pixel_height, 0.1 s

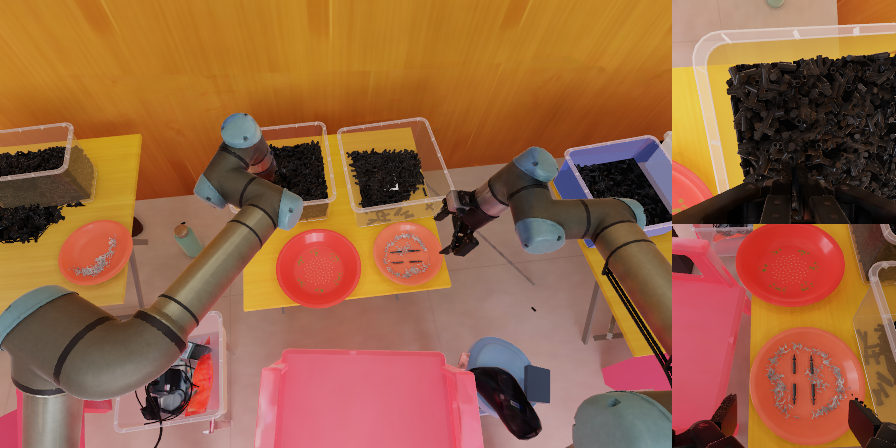R 258 929 461, -42 91 -3, -7 0 100, 88. L -177 964 637, 6 97 23, 0 -23 97, 6. Camera 1129, 0 88 47, 100 0 0

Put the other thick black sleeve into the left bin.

R440235203500500500500 L274186132500500500494
